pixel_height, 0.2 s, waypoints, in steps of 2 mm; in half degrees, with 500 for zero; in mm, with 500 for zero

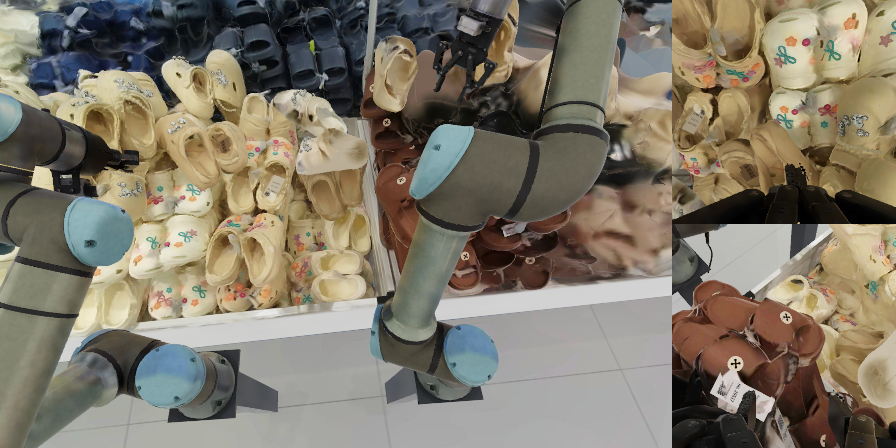R 267 566 683, -25 91 -32, -78 0 62, 56. L -425 547 449, -4 87 48, -100 -1 -5, 0. Camera 1891, -1 87 50, 100 1 0

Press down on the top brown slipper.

R456091666501497504499 L127167672500500500501
